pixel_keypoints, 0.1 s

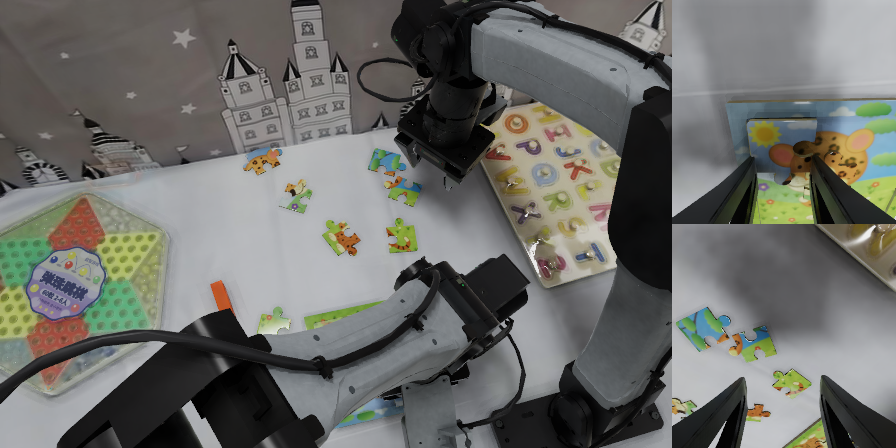R 132 -73 705, 1 45 89, 76 58 -30, 53. L 86 184 646, -2 46 89, -98 18 -11, 39. Camera 684, 0 -44 -90

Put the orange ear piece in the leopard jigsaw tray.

R614334500575396501621443499 L586685503553727504589715501
